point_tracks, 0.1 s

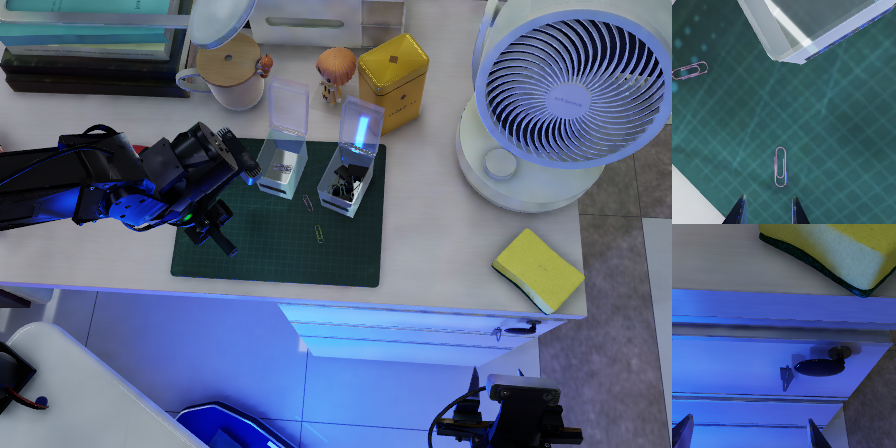R 208 199 714, 8 -64 76, 100 6 -5, 53. L -173 -23 749, 11 2 99, 65 75 -9, 21. Camera 735, -5 -34 -94
0: (512.5, 469.4, 0.623)
1: (468.7, 376.1, 0.716)
2: (525.8, 380.1, 0.713)
10: (171.8, 201.9, 0.629)
11: (217.6, 218.8, 0.747)
12: (198.4, 195.8, 0.750)

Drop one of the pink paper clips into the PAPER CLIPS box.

0: (512.6, 469.3, 0.623)
1: (468.7, 375.9, 0.716)
2: (526.1, 380.0, 0.712)
10: (173.9, 203.0, 0.633)
11: (219.5, 220.2, 0.750)
12: (200.1, 197.4, 0.754)
